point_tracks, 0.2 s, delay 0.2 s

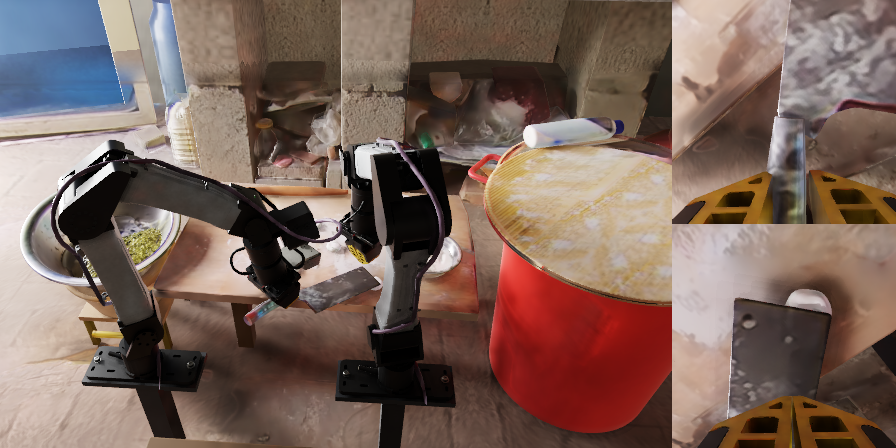R 58 70 1129, 1 77 63, 71 44 -55, 0. L -106 145 1083, 14 65 75, 71 46 -53, 16. Camera 839, -1 -79 -62
0: (365.7, 211.8, 1.053)
1: (360.5, 255.7, 1.134)
2: (367.8, 260.4, 1.123)
10: (267.8, 261.1, 0.993)
11: (288.1, 302.6, 1.074)
12: (276.0, 292.8, 1.093)

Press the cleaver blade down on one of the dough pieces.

0: (366.9, 220.5, 1.064)
1: (361.6, 264.5, 1.143)
2: (368.9, 269.0, 1.132)
10: (274.0, 262.1, 0.994)
11: (295.1, 299.2, 1.080)
12: (288.4, 294.0, 1.091)
